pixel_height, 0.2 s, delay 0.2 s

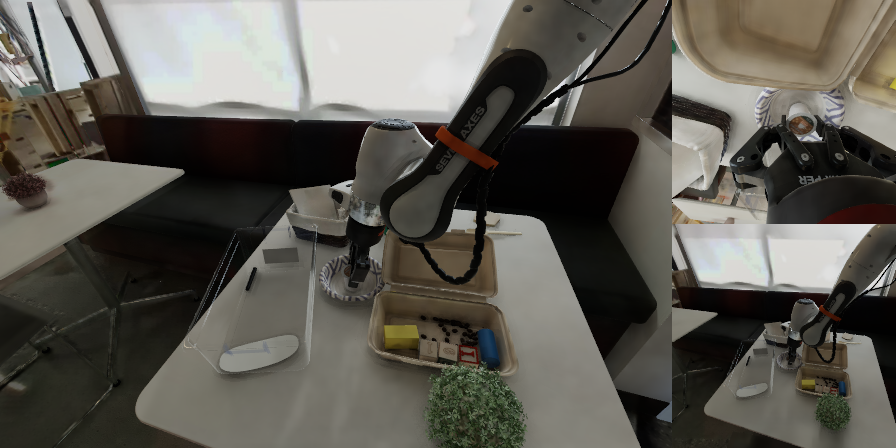R 5 479 510, -22 97 6, -1 6 -100, 51. Camera 518, -4 56 83, 100 7 0

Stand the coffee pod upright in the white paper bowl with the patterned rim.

R353274039500500500516
